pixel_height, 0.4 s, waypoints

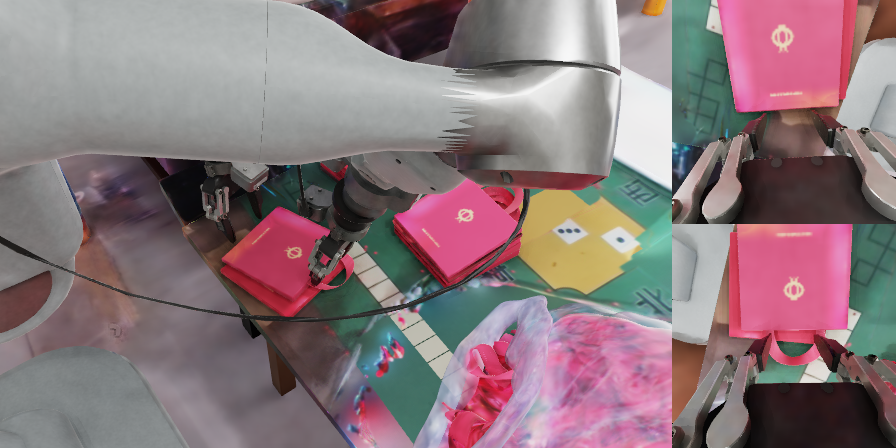R -13 753 609, -23 96 15, 57 1 82, 61. L -148 757 701, 15 98 -11, -56 -1 -83, 61. Camera 778, 0 73 68, 100 0 0

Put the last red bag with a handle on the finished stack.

R322266026500499498501 L251228023500499500500
